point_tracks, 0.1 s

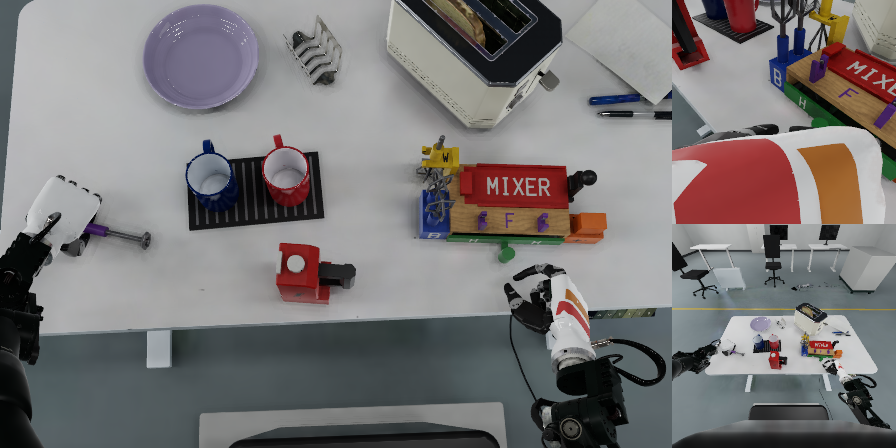R 260 85 1018, -64 -44 63, 68 -71 19, 9, tips -49 113 193, -56 148 212, -55 106 159, -75 108 152, -96 111 146. L -399 8 1107, 22 29 93, 18 -95 25, 15, tips 35 117 187, 39 167 196, 42 129 142, 58 138 132, 77 146 123. Camera 1075, 0 -26 -97
0: (580.7, 324.2, 0.942)
1: (504.7, 288.6, 1.015)
2: (517.2, 274.2, 1.021)
3: (-0.049, 0.113, 0.193)
4: (-0.056, 0.148, 0.212)
5: (-0.055, 0.106, 0.159)
6: (-0.075, 0.108, 0.152)
7: (-0.096, 0.111, 0.146)
10: (43.6, 205.8, 0.995)
11: (92.2, 218.7, 1.111)
12: (86.3, 239.3, 1.103)
13: (0.035, 0.117, 0.187)
14: (0.039, 0.167, 0.196)
15: (0.042, 0.129, 0.142)
16: (0.058, 0.138, 0.132)
17: (0.077, 0.146, 0.123)

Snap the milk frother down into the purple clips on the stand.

0: (580.7, 324.1, 0.942)
1: (505.0, 288.0, 1.015)
2: (516.7, 274.5, 1.020)
4: (-0.057, 0.148, 0.212)
10: (41.1, 204.7, 0.985)
11: (89.2, 222.5, 1.099)
12: (85.5, 235.0, 1.094)
13: (0.035, 0.117, 0.188)
